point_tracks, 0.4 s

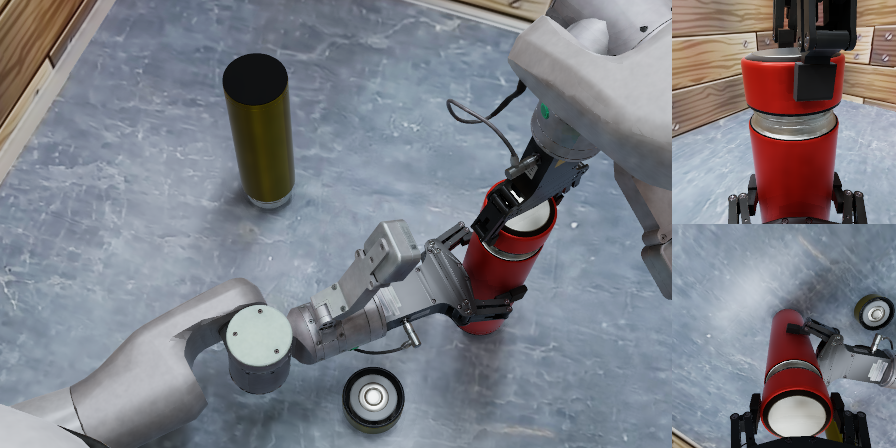R 166 -11 723, -4 44 90, -84 47 -27, 67. L 162 42 824, 92 -31 26, 39 81 -43, 66. Camera 865, 1 -47 -88
0: (561.4, 140.9, 0.615)
1: (559.1, 189.4, 0.735)
2: (483.9, 234.8, 0.711)
10: (389.1, 303.9, 0.793)
11: (515.6, 300.6, 0.806)
12: (475.2, 230.5, 0.843)

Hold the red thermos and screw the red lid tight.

0: (552.9, 141.6, 0.626)
1: (538.9, 203.6, 0.738)
2: (499.4, 227.5, 0.726)
10: (389.1, 303.7, 0.793)
11: (505.3, 282.7, 0.815)
12: (484.6, 246.7, 0.834)
